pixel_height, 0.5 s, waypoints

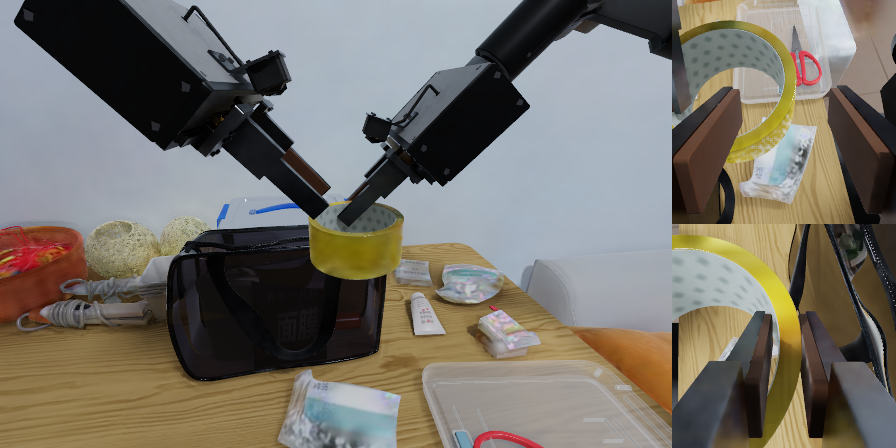R 17 119 318, -67 75 1, 1 0 100, 10. L -19 75 242, 70 71 -1, -1 0 -100, 36. Base. Camera 389, 0 39 92, 100 -1 0

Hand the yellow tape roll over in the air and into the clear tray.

R369215260500500500490 L306181323500499500499 B500500501
